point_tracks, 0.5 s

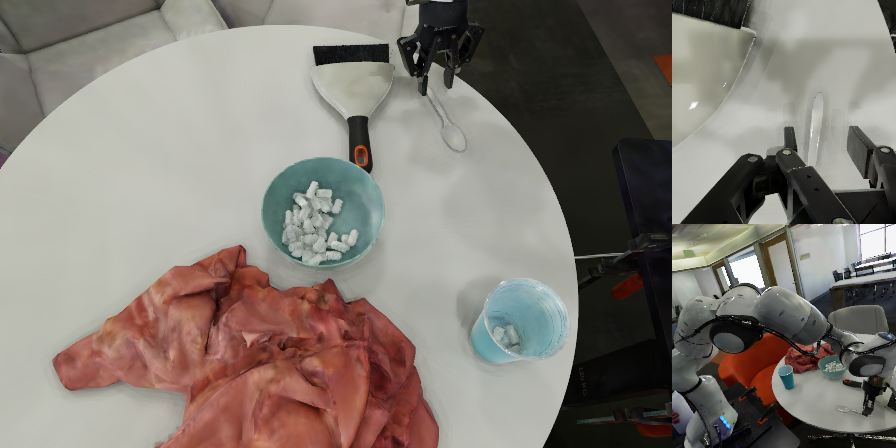R 168 -238 760, 6 64 77, 95 -27 15, 43. Camera 606, 0 -45 -89
0: (443.7, 13.5, 0.668)
1: (417.7, 88.2, 0.755)
2: (451.9, 80.0, 0.764)

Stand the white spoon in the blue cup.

0: (441.5, 26.0, 0.682)
1: (415.4, 96.9, 0.771)
2: (449.2, 88.8, 0.781)
